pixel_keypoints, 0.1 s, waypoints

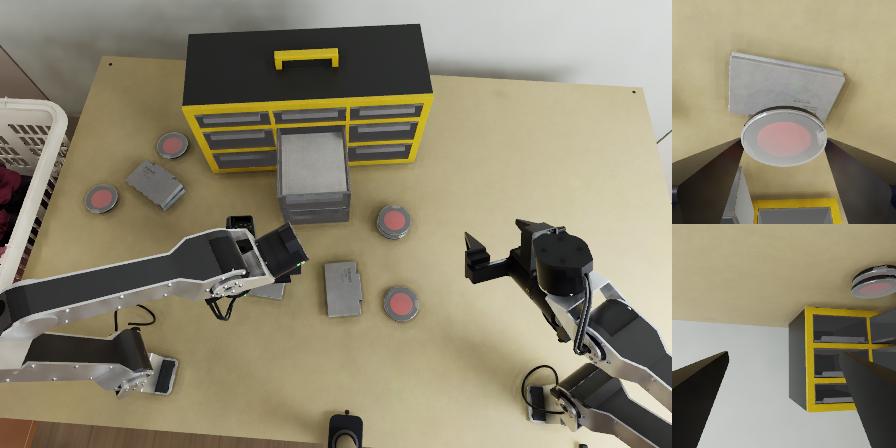R 257 12 728, -21 -51 83, -97 23 -10, 88. L -140 71 758, -5 3 100, -100 4 -5, 61. Camera 794, 0 -40 -92

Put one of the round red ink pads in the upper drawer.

R682551509672491520611517520 L410536442400533453445529450
